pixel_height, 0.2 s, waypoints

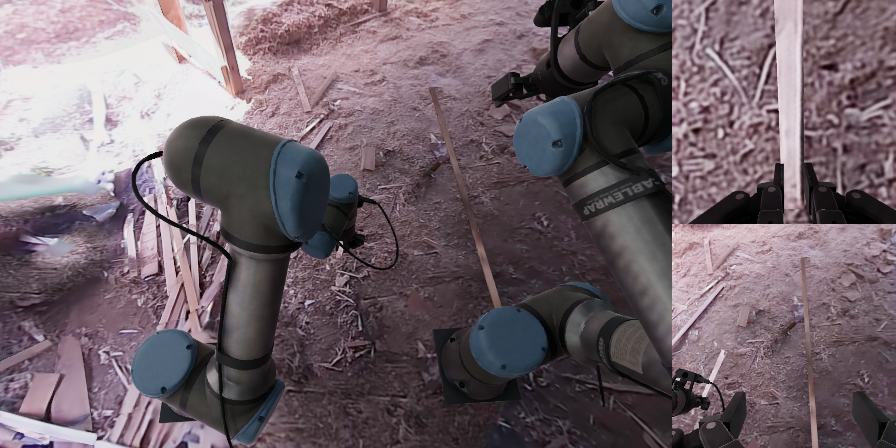R 329 515 553, -2 88 48, 100 0 5, 88. L -1 1045 525, 1 100 3, 97 0 -23, 19. Camera 1114, -1 87 50, 100 2 0

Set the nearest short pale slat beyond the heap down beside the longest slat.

L342249057500499500481
